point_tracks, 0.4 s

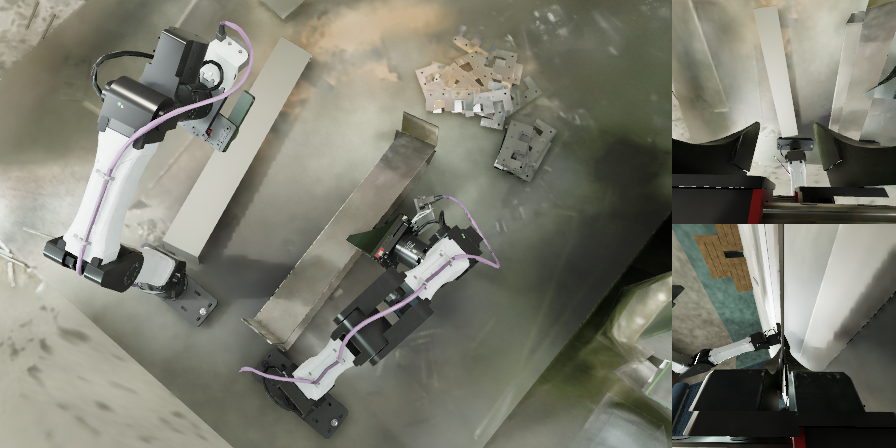R 38 28 1257, -75 -47 47, 30 39 87, 2. L -203 -179 1069, 30 -22 93, 79 61 -11, 87. Camera 1333, 0 -21 -98
0: (404.5, 269.8, 1.201)
1: (354.0, 236.4, 1.248)
2: (357.1, 240.6, 1.267)
10: (174.6, 121.0, 0.957)
11: (238.0, 135.2, 1.063)
12: (188.6, 97.1, 1.075)

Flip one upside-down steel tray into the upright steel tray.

0: (401.3, 274.1, 1.235)
1: (352.0, 241.9, 1.282)
2: (354.6, 245.6, 1.299)
10: (174.6, 121.0, 0.957)
11: (238.0, 135.3, 1.063)
12: (188.6, 97.1, 1.075)
